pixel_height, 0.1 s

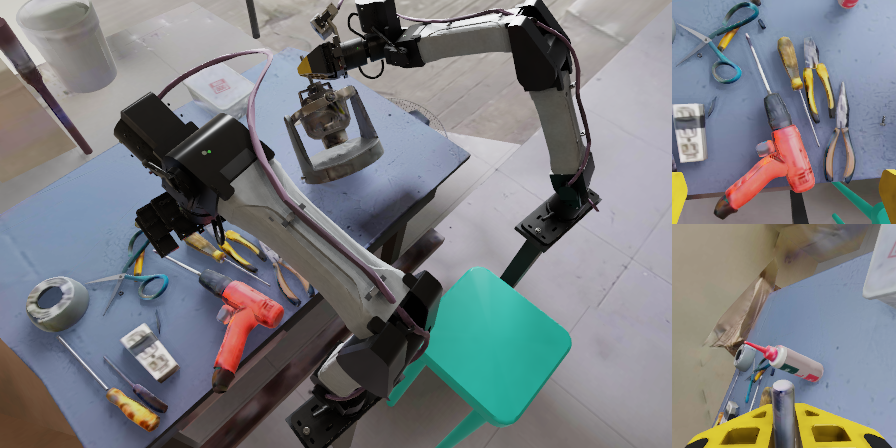R -65 631 790, -95 23 -19, 7 78 62, 8. L -191 535 358, -31 88 36, 76 1 65, 94. Camera 840, 0 84 54, 100 -1 0

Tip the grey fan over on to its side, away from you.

R299062206495503499492
